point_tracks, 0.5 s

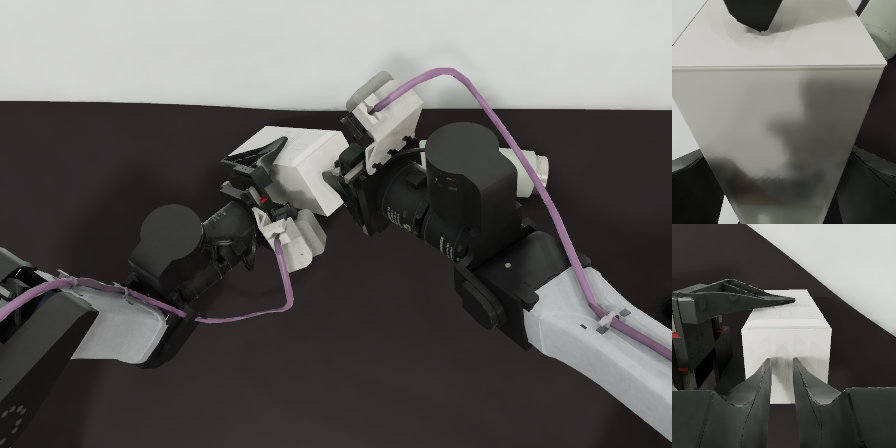R 0 -55 747, -69 -48 54, 70 -63 34, 15. L -46 -64 834, 74 -61 29, 47 77 43, 68. Camera 849, 3 -42 -91
0: (423.9, 225.9, 0.682)
1: (324.0, 181.0, 0.741)
2: (348.0, 160.2, 0.753)
10: (214.7, 233.0, 0.800)
11: (314.5, 198.8, 0.853)
12: (276.9, 137.9, 0.815)

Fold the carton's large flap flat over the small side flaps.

0: (464.0, 245.2, 0.651)
1: (360.2, 193.0, 0.715)
2: (394.6, 171.5, 0.732)
10: (216.6, 233.7, 0.798)
11: (316.0, 198.6, 0.850)
12: (280.9, 140.7, 0.814)
